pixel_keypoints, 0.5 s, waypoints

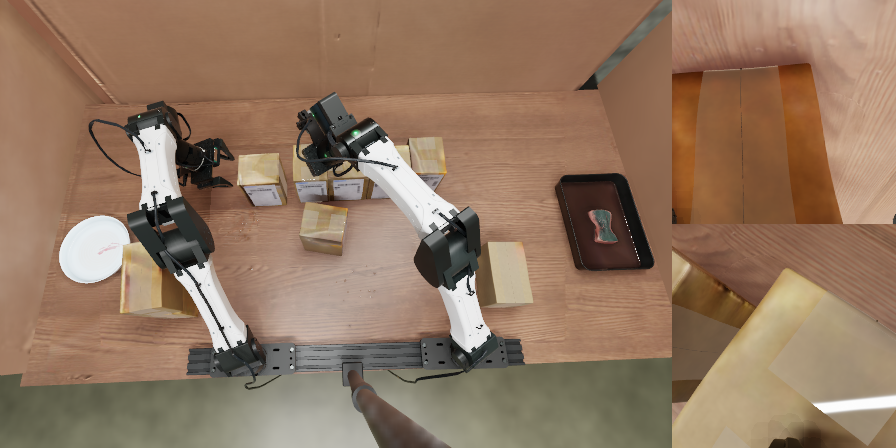R -58 -157 839, -46 0 89, 76 -51 40, 0. L -276 -135 895, 49 17 85, -5 -97 22, 72. Camera 908, -1 -32 -95

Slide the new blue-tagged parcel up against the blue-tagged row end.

R499393505473408504479402504 L351424512391424498391435524
